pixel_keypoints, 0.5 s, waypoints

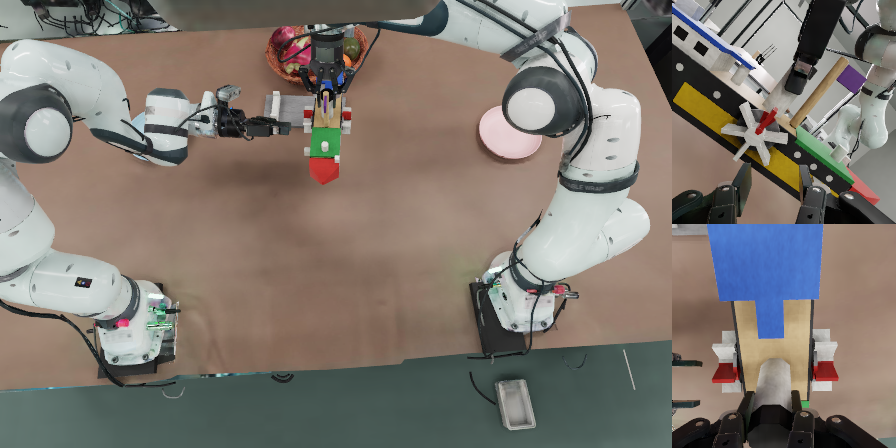R -22 -306 992, -2 71 71, 100 4 -2, 31. L -132 -251 1043, 100 9 3, -1 40 -91, 40. Camera 1121, -1 -34 -94

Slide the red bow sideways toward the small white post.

R491247500487319500495320500 L405379446452398487453391447
